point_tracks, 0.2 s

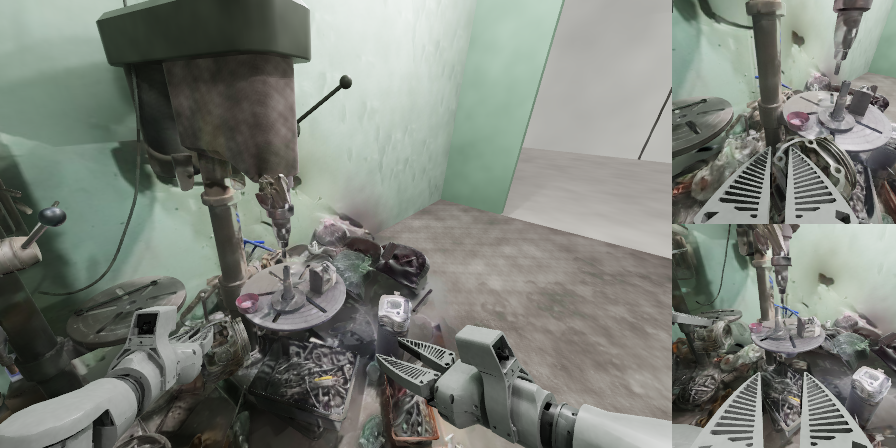R 110 243 509, -58 4 81, 78 -24 57, 52. L -289 236 588, -6 7 100, 100 -1 6, 20. Base. Camera 546, 1 -91 -42
0: (454.2, 380.4, 0.411)
1: (381.4, 363.3, 0.489)
2: (406.6, 343.8, 0.530)
10: (172.9, 355.8, 0.468)
11: (212.1, 332.4, 0.589)
12: (193.3, 333.0, 0.586)
base: (0.000, 0.000, 0.000)

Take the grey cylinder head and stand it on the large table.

0: (446.1, 377.6, 0.416)
1: (375.3, 361.0, 0.493)
2: (401.0, 342.1, 0.534)
10: (178.3, 356.0, 0.469)
11: (212.8, 333.0, 0.589)
12: (203.4, 333.2, 0.588)
